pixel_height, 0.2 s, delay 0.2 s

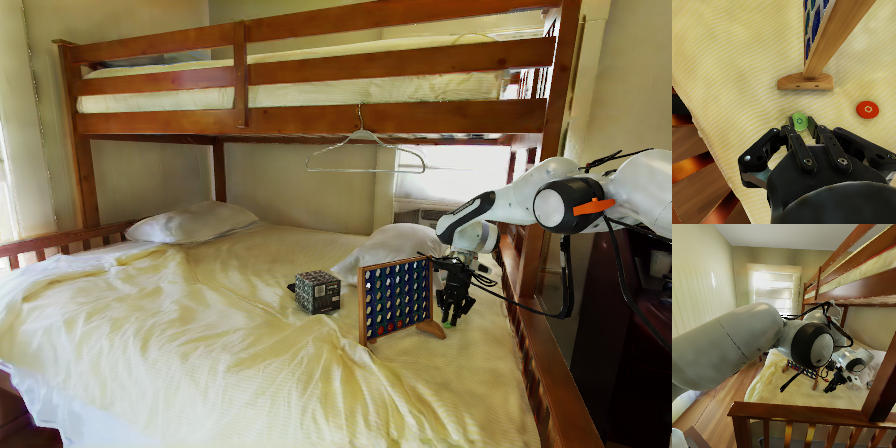R 368 502 955, -26 90 -34, -53 16 83, 30. Camera 523, 0 20 98, 100 -2 0

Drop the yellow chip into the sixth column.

R452314045500497499470
